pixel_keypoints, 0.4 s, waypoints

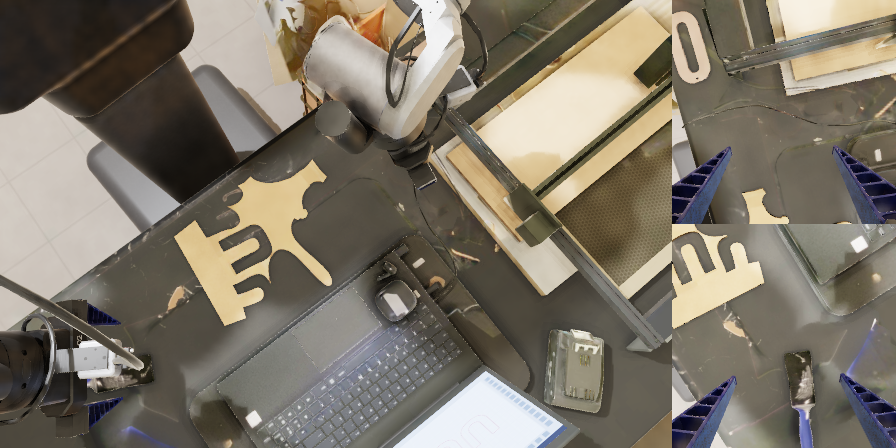R -313 195 725, 37 15 92, 12 97 -21, 103. L 108 -122 777, 30 5 95, 44 88 -18, 103. Camera 863, 0 -20 -98

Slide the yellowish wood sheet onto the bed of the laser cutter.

done
